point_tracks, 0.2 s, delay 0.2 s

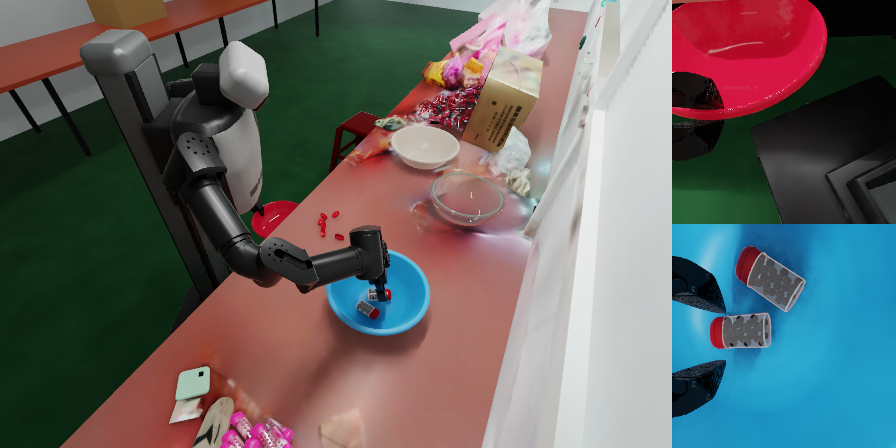R 162 224 1182, 26 60 76, 5 -79 61, 53. L -345 -45 1619, 45 79 42, -74 7 67, 7. Camera 1030, 0 -71 -70
0: (378.2, 273.1, 1.091)
1: (384.5, 300.6, 1.159)
2: (383.7, 280.9, 1.204)
10: (246.8, 192.8, 1.569)
11: (259.5, 214.6, 1.628)
12: (263.0, 214.0, 1.610)

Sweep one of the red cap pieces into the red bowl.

0: (380.9, 255.8, 1.038)
1: (385.7, 282.3, 1.119)
2: (384.5, 261.3, 1.157)
10: (246.8, 192.8, 1.569)
11: (259.9, 214.5, 1.626)
12: (262.5, 214.1, 1.613)
